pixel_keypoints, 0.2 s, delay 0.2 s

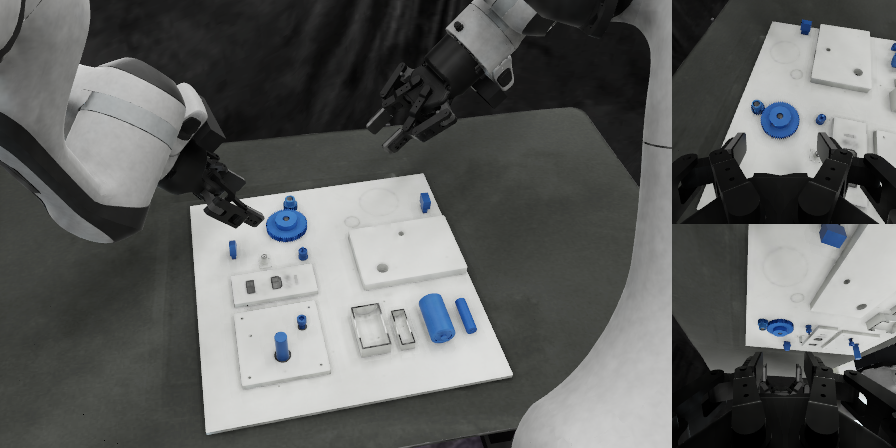R 72 -132 916, -70 67 25, 42 66 -62, 41. L -128 -33 893, 57 34 74, 42 66 -63, 70. Camera 720, 0 -69 -73

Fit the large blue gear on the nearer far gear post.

R611273500541347499559381502 L347410503422495502400431505
